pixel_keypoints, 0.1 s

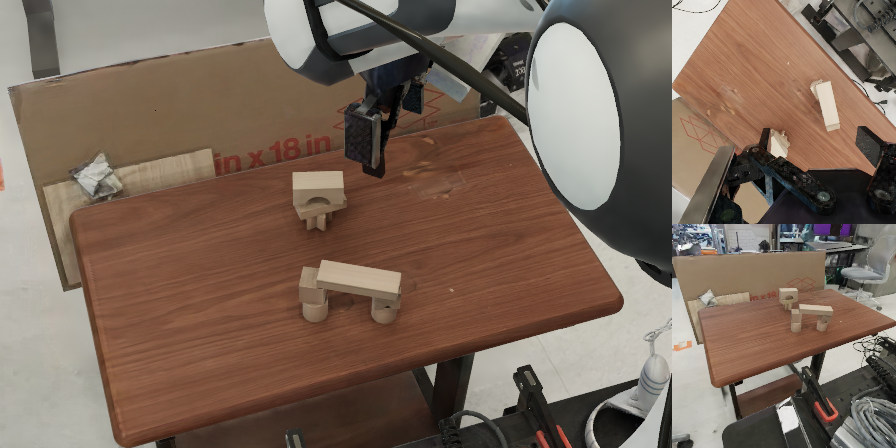R 58 -82 1008, 6 61 79, -46 72 -52, 88. Camera 944, 1 -66 -75

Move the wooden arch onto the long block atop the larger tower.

R530226545547304542514412538
